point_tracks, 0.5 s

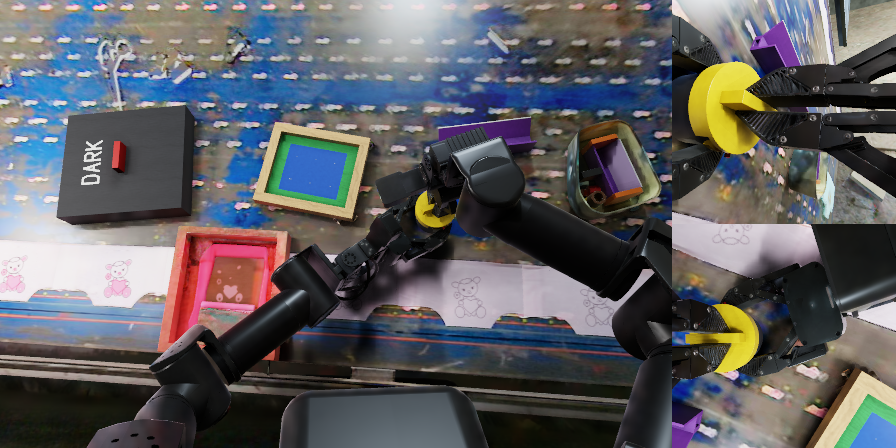R 203 -37 977, 8 28 96, -31 -91 29, 10. L 216 -24 1037, 80 -44 41, 57 78 -27, 72. Camera 1015, -8 -29 -95
0: (445.3, 184.7, 0.862)
1: (439.9, 212.5, 0.973)
2: (434.4, 199.0, 0.981)
10: (395.2, 238.0, 0.988)
11: (450.9, 229.5, 1.024)
12: (424.0, 196.2, 1.049)

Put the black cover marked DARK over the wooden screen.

0: (445.6, 184.5, 0.863)
1: (442.5, 218.0, 0.970)
2: (432.4, 193.2, 0.986)
10: (395.3, 238.6, 0.988)
11: (454.8, 234.8, 1.021)
12: (420.6, 192.5, 1.053)
